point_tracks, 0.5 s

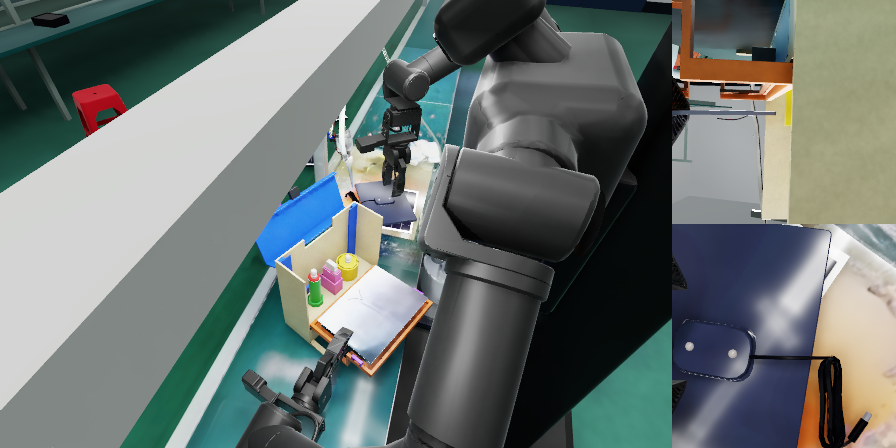R 171 -113 1174, -2 73 68, -32 -65 69, 58. L 20 231 784, 48 -61 64, -3 -73 -68, 3. Camera 788, 0 -73 -69
0: (395.2, 155.1, 1.092)
1: (395.9, 195.3, 1.147)
2: (385.3, 180.8, 1.201)
10: (316.3, 385.0, 0.707)
11: (345.5, 331.6, 0.776)
12: (345.6, 337.4, 0.792)

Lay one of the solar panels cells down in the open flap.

0: (395.3, 155.2, 1.092)
1: (395.9, 195.4, 1.147)
2: (385.3, 180.8, 1.201)
10: (317.8, 388.6, 0.721)
11: (346.1, 336.0, 0.791)
12: (346.3, 341.1, 0.804)
